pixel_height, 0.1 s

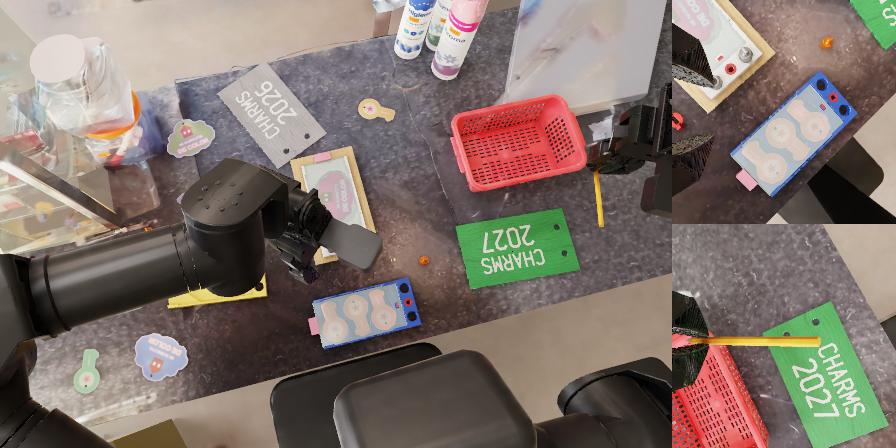R 432 773 304, -1 100 7, -97 -3 25, 6. L -21 820 159, 20 97 -11, -48 0 -88, 44. Camera 931, 0 97 26, 100 0 0

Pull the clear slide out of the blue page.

R571187165477520507494 L317283110497468491499
